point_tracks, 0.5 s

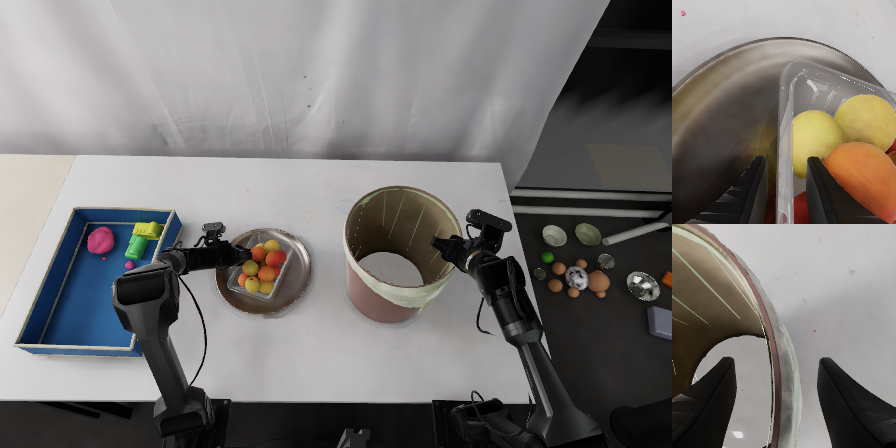R 266 54 879, 1 -15 99, 92 39 5, 45. L -244 82 1141, 59 -2 81, 81 -5 -59, 22. Camera 1051, 3 -52 -85
0: (479.2, 262.7, 0.760)
1: (446.9, 243.1, 0.877)
2: (474.4, 255.0, 0.880)
10: (211.9, 257.2, 1.044)
11: (253.1, 253.6, 1.128)
12: (242.9, 253.8, 1.153)

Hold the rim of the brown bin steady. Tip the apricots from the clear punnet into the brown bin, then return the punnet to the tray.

0: (478.8, 262.5, 0.763)
1: (453.6, 246.1, 0.881)
2: (465.5, 251.2, 0.883)
10: (213.1, 258.9, 1.045)
11: (251.8, 255.7, 1.136)
12: (245.9, 255.8, 1.150)
